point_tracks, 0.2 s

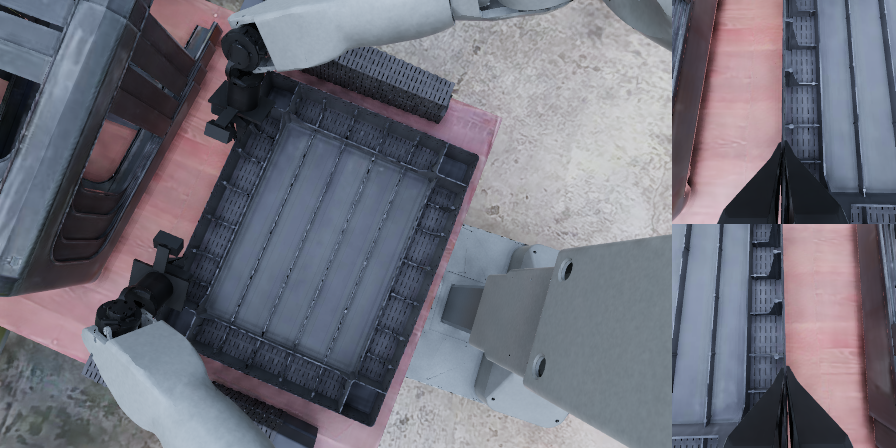R -189 -171 917, -23 57 79, -92 -40 2, 3. L -291 72 891, 17 -39 90, 92 38 -1, 3. Camera 967, -1 -11 -99
0: (244.0, 87.2, 0.822)
1: (244.7, 138.6, 0.917)
2: (233.9, 134.0, 0.917)
10: (148.4, 295.7, 0.782)
11: (187.8, 264.6, 0.891)
12: (176.5, 259.9, 0.891)

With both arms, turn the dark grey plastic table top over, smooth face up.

0: (248.1, 80.1, 0.784)
1: (244.4, 133.2, 0.878)
2: (234.4, 128.9, 0.877)
10: (146.5, 300.9, 0.743)
11: (184.3, 265.2, 0.851)
12: (174.0, 260.9, 0.850)
